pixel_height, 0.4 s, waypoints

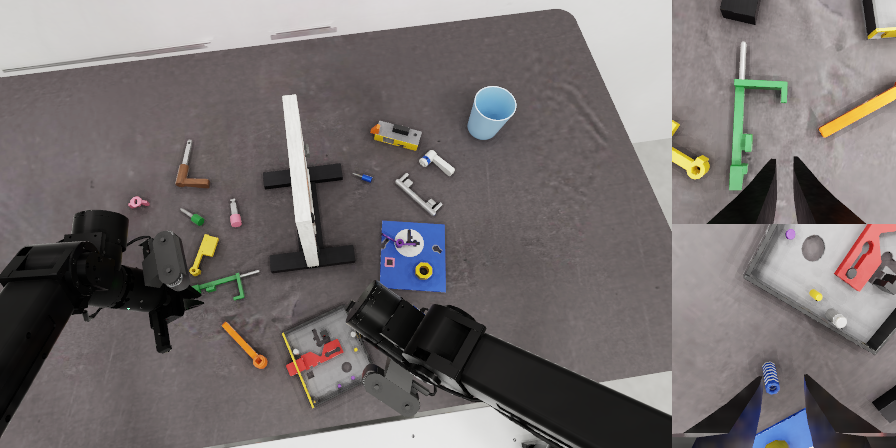R 78 689 77, -10 98 18, -83 -18 53, 26. L -233 679 128, 43 90 5, 31 -9 -95, 12. Camera 747, -1 94 35, 100 1 0

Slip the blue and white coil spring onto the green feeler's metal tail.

R397328049509470473501 L191288048512504492499
